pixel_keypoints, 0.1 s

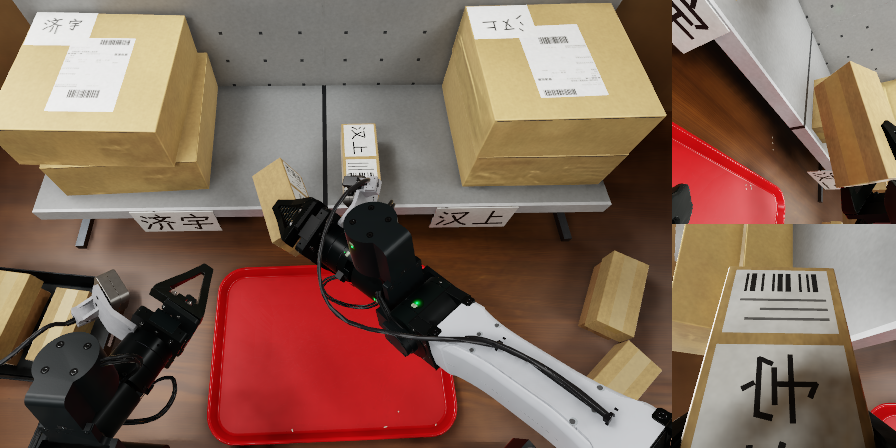R -61 -10 610, -67 -43 60, 47 38 80, 60. L -189 88 576, 36 -63 69, 45 -53 -72, 93. Camera 784, 1 -46 -89

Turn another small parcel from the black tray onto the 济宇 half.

R493519496448447559471458492 L255713462331574527281631471
